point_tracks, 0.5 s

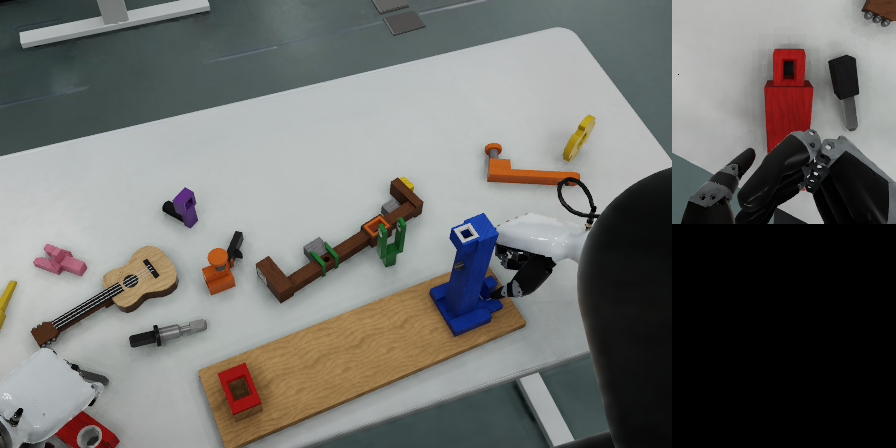R 196 80 942, -71 64 29, -45 -73 51, 27, tips -46 124 178, -51 173 197, -52 124 145, -72 130 134, -91 136 124. L -313 236 845, 9 62 78, 54 -68 49, 58, tips 50 101 185, 53 191 195, 55 125 144, 76 130 135, 96 133 126. Camera 858, 0 -58 -82
0: (560.3, 226.9, 0.907)
1: (496.6, 299.6, 0.930)
2: (476.7, 271.8, 0.954)
3: (-0.046, 0.124, 0.178)
4: (-0.051, 0.173, 0.197)
5: (-0.052, 0.124, 0.145)
6: (-0.072, 0.130, 0.134)
7: (-0.091, 0.136, 0.124)
10: (25.6, 378.4, 0.752)
11: (92.1, 398.7, 0.864)
12: (44.2, 453.0, 0.826)
13: (0.050, 0.101, 0.185)
14: (0.053, 0.191, 0.195)
15: (0.055, 0.125, 0.144)
16: (0.076, 0.130, 0.135)
17: (0.096, 0.133, 0.126)

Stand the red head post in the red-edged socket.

0: (560.4, 226.8, 0.907)
1: (497.9, 301.3, 0.929)
2: (475.5, 270.1, 0.955)
4: (-0.052, 0.173, 0.196)
10: (30.1, 379.9, 0.760)
11: (97.1, 397.9, 0.873)
12: (47.0, 454.8, 0.834)
